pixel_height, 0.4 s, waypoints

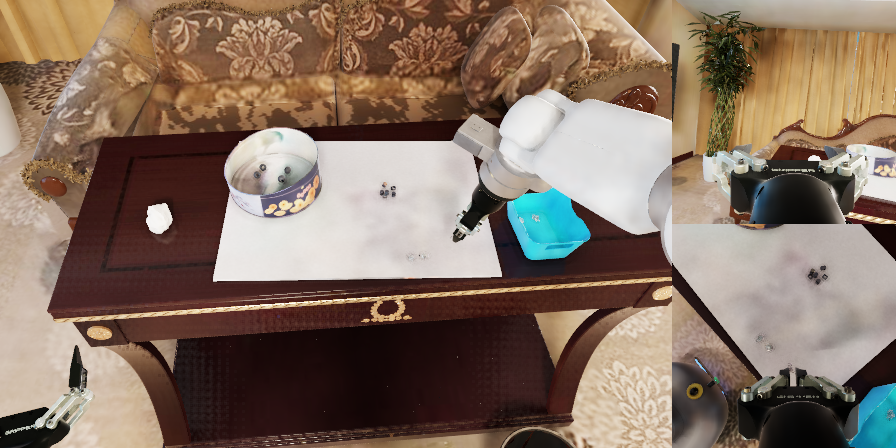R 213 704 583, -15 97 21, 62 -7 78, 9. L -387 616 313, -22 -5 97, 97 -8 22, 103. Camera 765, 0 75 66, 100 0 0

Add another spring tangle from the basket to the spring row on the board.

R444247039499496499491
